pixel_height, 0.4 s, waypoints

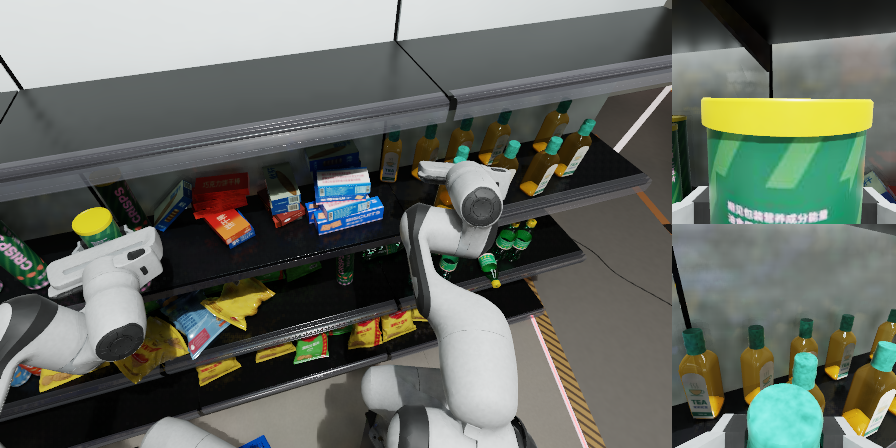R 300 590 702, 15 42 89, 99 -1 -16, 33. L -491 594 482, -50 10 86, 86 1 51, 66. Camera 1248, 0 75 66, 100 1 0

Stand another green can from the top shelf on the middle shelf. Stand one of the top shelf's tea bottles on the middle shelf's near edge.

R465186643502488501494 L130254642502499500494
